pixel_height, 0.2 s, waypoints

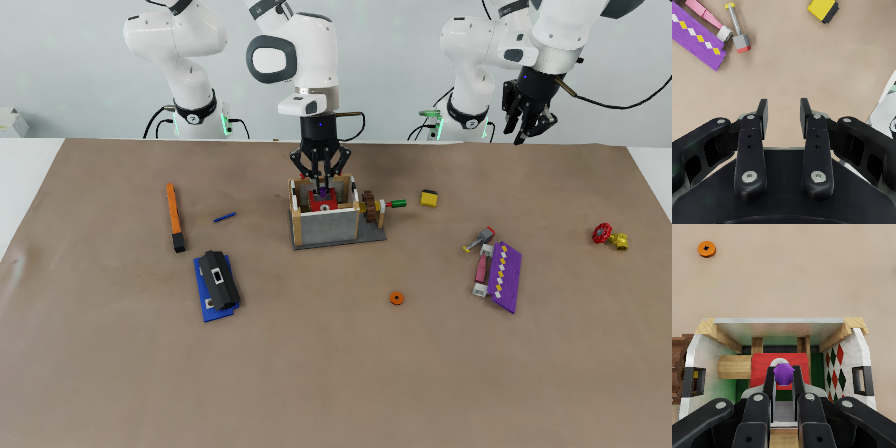R -9 720 641, 7 86 -50, -99 -1 -15, 16. L 390 600 694, 1 100 0, -36 0 93, 33. Camera 853, 2 80 60, 100 -3 0

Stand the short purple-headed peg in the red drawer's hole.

R324190132500499500484 L515134254500500500500
